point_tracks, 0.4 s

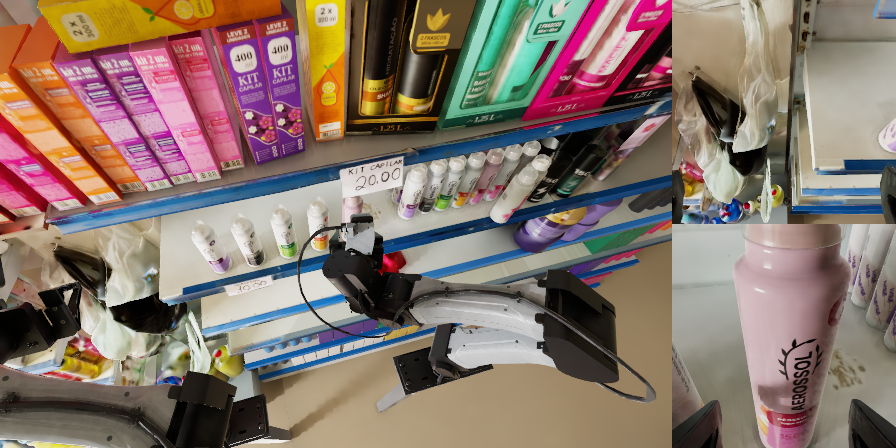R 37 17 732, -8 -65 75, 100 -8 3, 63. L -426 106 472, -21 -36 91, 96 -23 13, 98. Camera 707, 0 -54 -84
0: (359.9, 273.6, 0.642)
1: (334.0, 233.4, 0.731)
2: (371.4, 230.2, 0.734)
10: (-31.5, 360.8, 0.363)
11: (79.8, 288.0, 0.480)
12: (-10.8, 309.5, 0.464)

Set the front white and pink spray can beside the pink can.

0: (402.0, 275.7, 0.627)
1: (360.2, 242.1, 0.713)
2: (396.4, 232.4, 0.726)
10: (-31.8, 360.7, 0.363)
11: (79.6, 287.8, 0.480)
12: (-11.0, 309.3, 0.464)
